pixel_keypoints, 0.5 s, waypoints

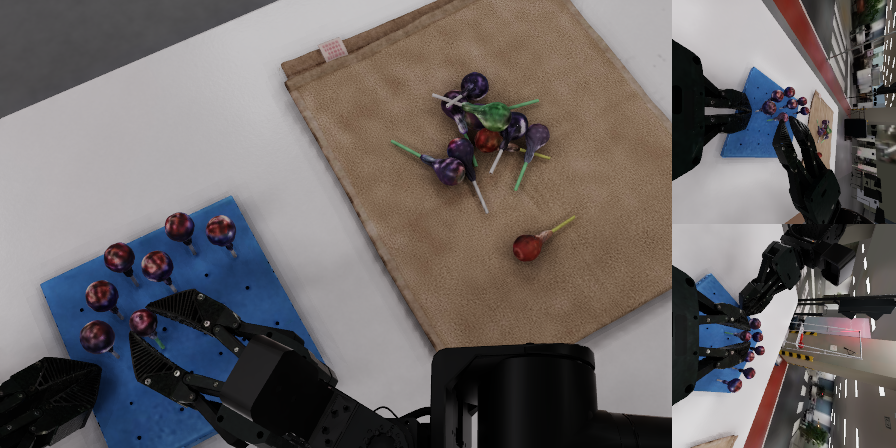R -154 84 692, -80 -31 52, 49 -84 25, 23. L -215 133 727, 52 -29 81, 74 63 -25, 0. Camera 745, 0 -41 -91

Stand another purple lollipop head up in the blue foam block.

R421744509308672514321642506 L144849515264763515249740515
